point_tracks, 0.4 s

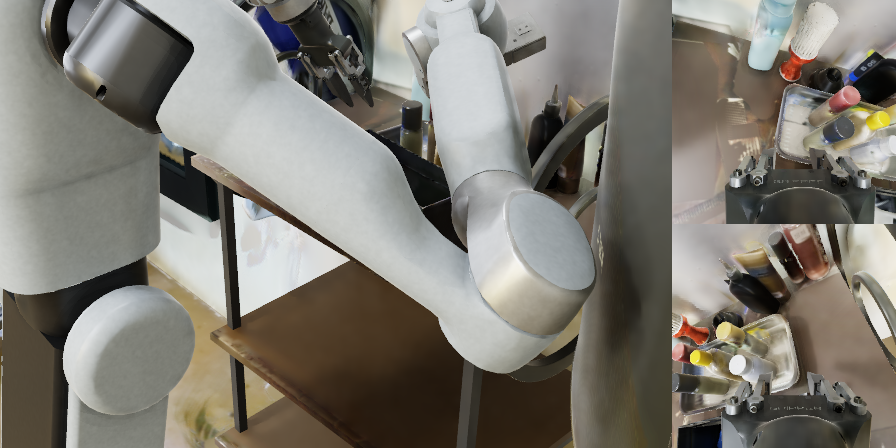R 200 -81 1273, 24 43 87, 40 78 -49, 41. L 35 -185 1450, 50 65 57, 70 9 -71, 41. Camera 1056, 0 -86 -52
0: (478.0, 114.6, 1.168)
1: (477.2, 145.2, 1.288)
2: (499.4, 180.2, 1.258)
10: (318.5, 39.0, 1.381)
11: (374.1, 100.2, 1.428)
12: (344.9, 100.3, 1.471)

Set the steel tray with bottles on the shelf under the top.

0: (483.9, 111.8, 1.174)
1: (481.7, 142.3, 1.294)
2: (503.8, 177.9, 1.264)
10: (321.5, 35.8, 1.390)
11: (377.5, 96.5, 1.435)
12: (348.2, 96.6, 1.480)
